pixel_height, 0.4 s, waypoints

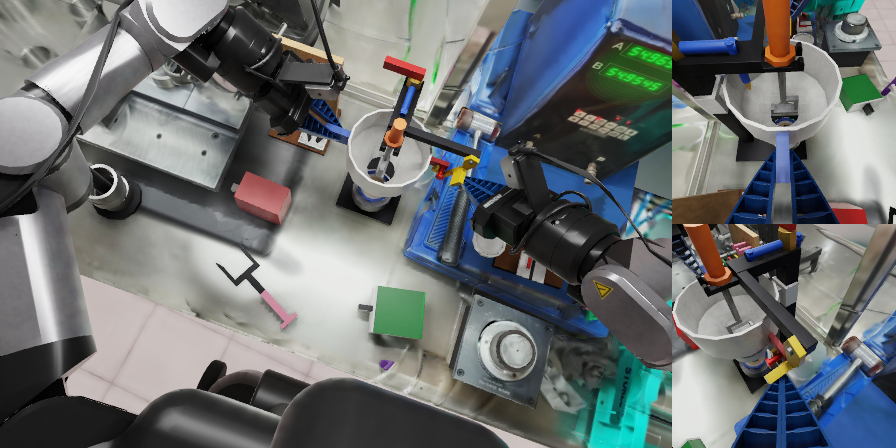R 246 655 245, -45 61 65, 82 0 57, 0. L 36 660 330, 72 64 -26, -34 0 -94, 12. Camera 882, 6 96 26, 100 -6 0

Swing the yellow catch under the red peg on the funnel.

R467182227500500500500 L334132220500499501520
